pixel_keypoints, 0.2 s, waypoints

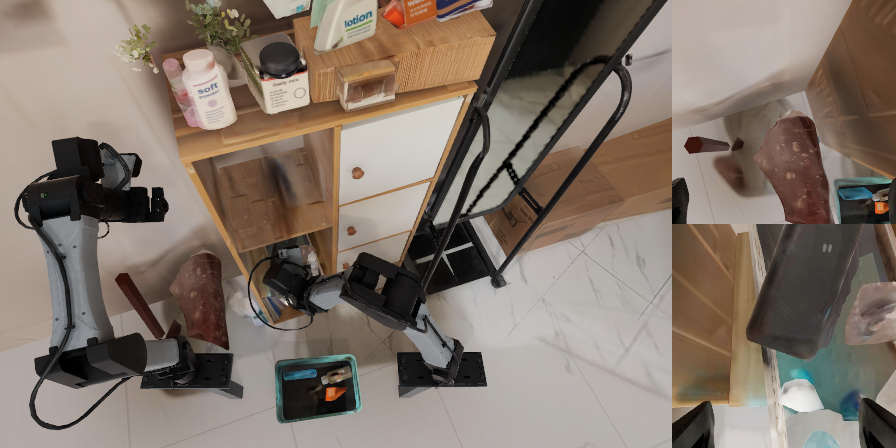R -142 142 1090, -34 -19 92, 93 -18 31, 72. L -409 -36 797, -3 0 100, 100 -2 3, 98. Camera 1548, 1 -48 -88

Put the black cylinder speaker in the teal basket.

R454595522432567521466573520 L273470500334474500277476500
